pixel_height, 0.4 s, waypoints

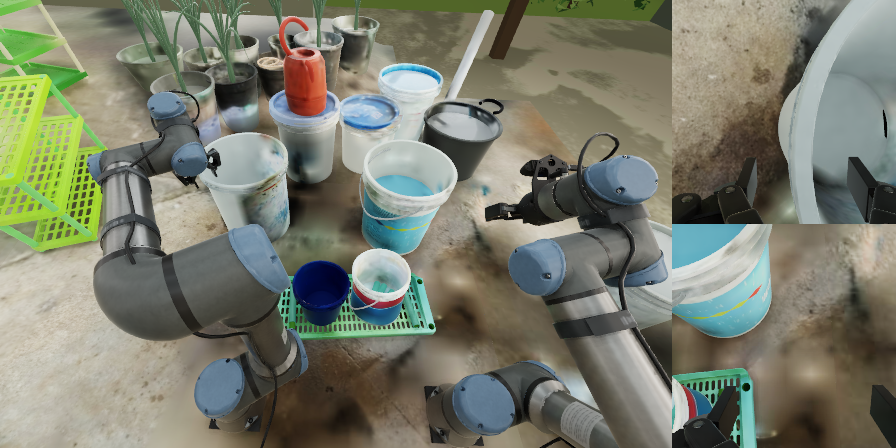R 444 533 473, 3 86 50, 100 0 -5, 88. L -412 631 708, -10 96 27, 71 -12 69, 63. Camera 976, 2 77 64, 100 -3 0

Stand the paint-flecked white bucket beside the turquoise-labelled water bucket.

L207182329500500500491
